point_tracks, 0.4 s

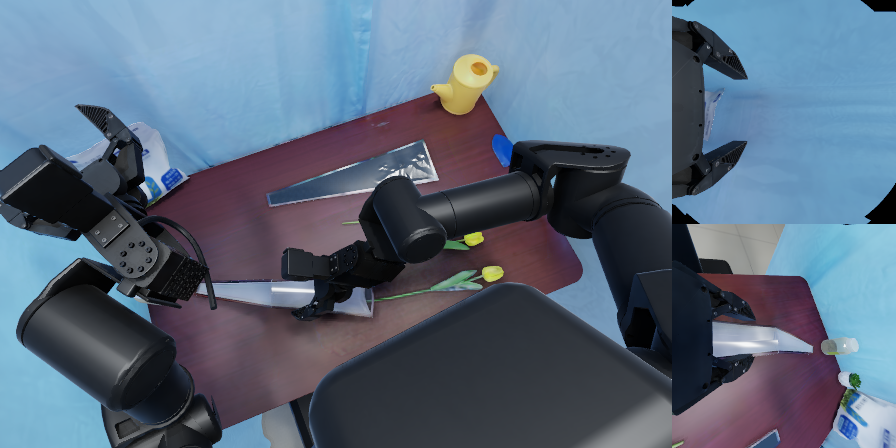R -82 150 742, -57 40 72, -6 -89 45, 63. L -355 -107 413, -74 -63 24, 67 -71 21, 108. Camera 836, 0 -28 -96
0: (328.7, 278.4, 0.656)
1: (297.5, 314.1, 0.723)
2: (297.2, 275.6, 0.761)
10: (94.7, 195.3, 0.384)
11: (81.6, 99.5, 0.427)
12: (-10.6, 170.1, 0.400)

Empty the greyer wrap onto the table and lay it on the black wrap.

0: (336.8, 244.4, 0.640)
1: (300.5, 286.2, 0.695)
2: (297.3, 253.7, 0.731)
10: (94.8, 195.3, 0.384)
11: (81.5, 99.5, 0.427)
12: (-10.6, 170.2, 0.400)
